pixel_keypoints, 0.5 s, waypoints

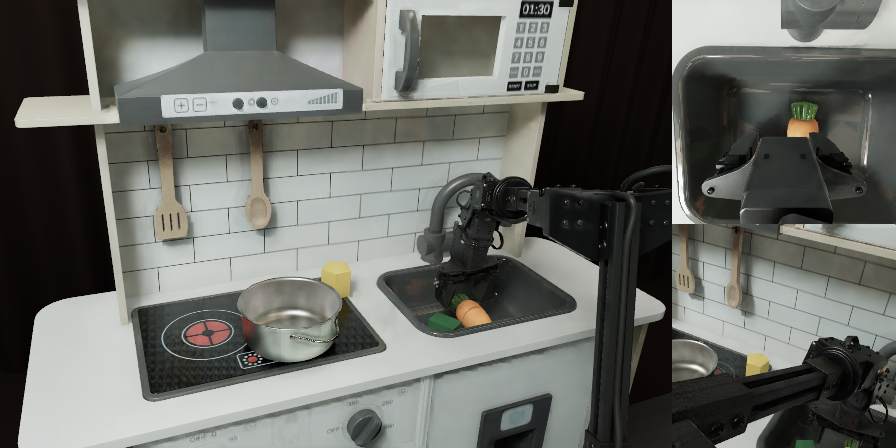R 176 99 811, -11 84 53, 92 -11 37, 49. Camera 457, 3 -92 -39

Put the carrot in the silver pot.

R644502512602615509648604507
